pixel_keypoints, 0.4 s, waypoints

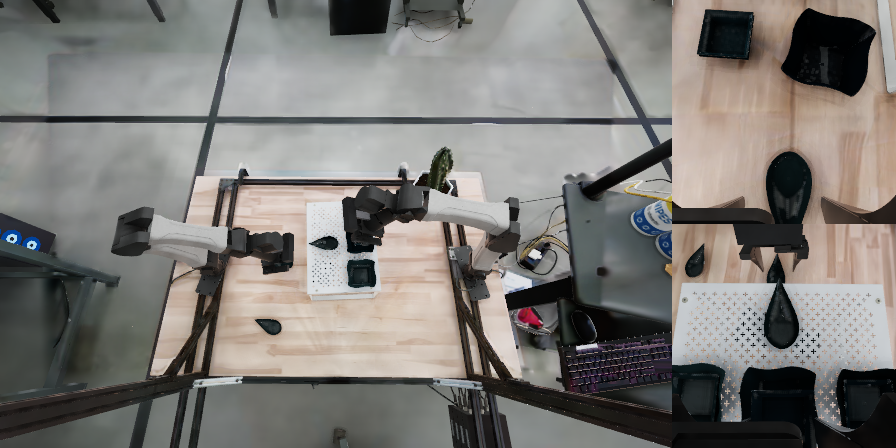R 90 34 889, -51 36 78, -6 -92 39, 58. L -211 135 1044, 48 30 82, 5 93 -37, 74. Camera 1051, 0 -39 -92

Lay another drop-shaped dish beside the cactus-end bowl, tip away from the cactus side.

R552497504527533505525503499 L420545502443578497444536502
